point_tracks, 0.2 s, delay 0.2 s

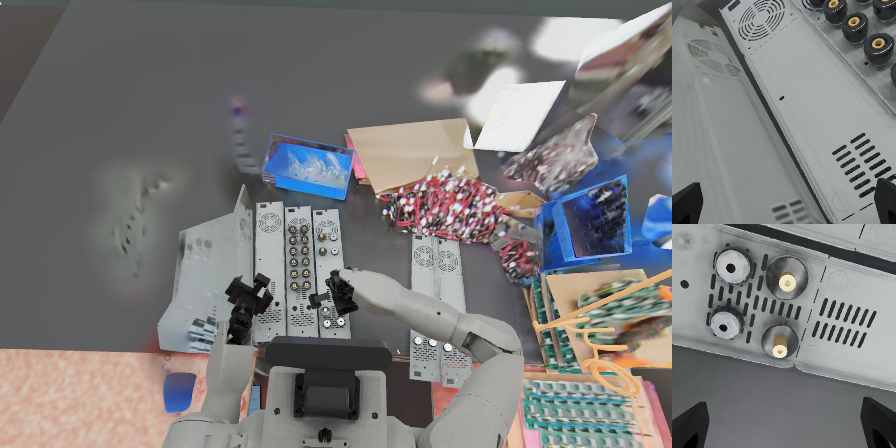R 16 252 1258, -3 46 89, -34 -84 43, 80. L -268 197 1223, 1 -41 91, 83 52 22, 90. Camera 1345, 2 -46 -89
0: (342.4, 288.6, 1.152)
1: (346.1, 313.9, 1.237)
2: (335.8, 286.1, 1.279)
10: (244.7, 307.5, 1.114)
11: (268.0, 293.0, 1.235)
12: (238.4, 276.7, 1.211)

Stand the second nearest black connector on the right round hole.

0: (342.5, 288.7, 1.152)
1: (346.4, 314.4, 1.237)
2: (336.0, 286.3, 1.280)
10: (244.4, 308.3, 1.115)
11: (267.7, 293.7, 1.236)
12: (238.1, 277.4, 1.212)
